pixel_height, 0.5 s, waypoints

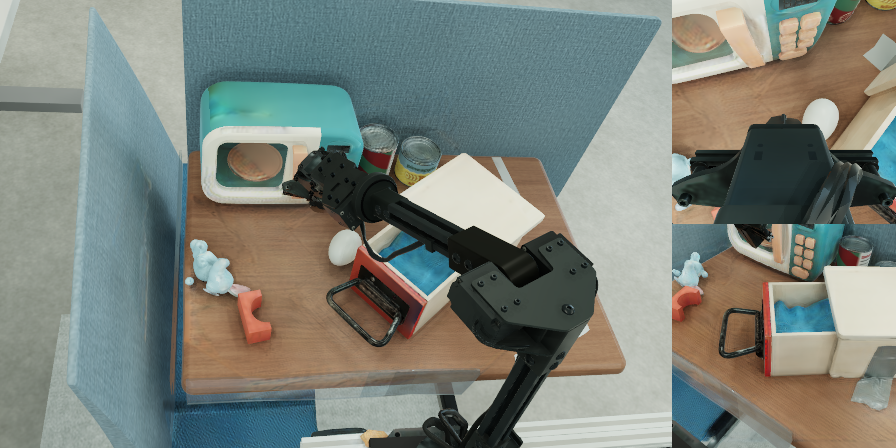R 73 627 555, 4 86 51, 100 1 -10, 0. Camera 749, 11 76 64, 99 -14 0

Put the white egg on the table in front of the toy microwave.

R330200115478516490551
